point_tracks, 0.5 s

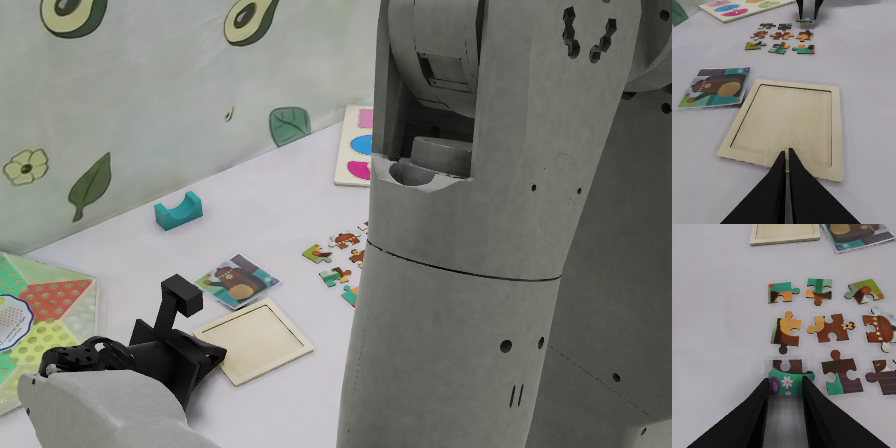R 118 30 1281, -58 82 4, -57 -43 70, 28. L -139 153 1130, 61 -4 79, 73 43 -54, 3. Camera 823, 0 -80 -61
0: (478.4, 172.3, 1.276)
1: (437.0, 255.2, 1.264)
2: (414.1, 238.9, 1.298)
10: (136.2, 372.1, 1.035)
11: (222.6, 360.8, 1.123)
12: (209.4, 350.8, 1.136)

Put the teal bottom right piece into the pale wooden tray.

0: (439.3, 184.0, 1.236)
1: (394.9, 268.8, 1.225)
2: (374.3, 253.1, 1.255)
10: (136.2, 372.1, 1.035)
11: (222.7, 360.9, 1.123)
12: (209.2, 350.7, 1.136)
